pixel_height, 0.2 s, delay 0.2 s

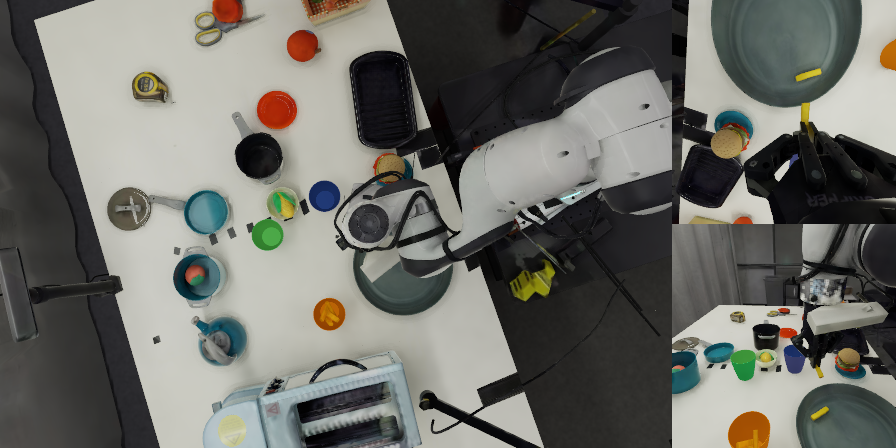R 58 1255 89, 0 100 5, -77 3 -63, 9. Camera 1369, 0 100 8, 100 0 0

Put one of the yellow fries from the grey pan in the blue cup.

R323189165537518527491
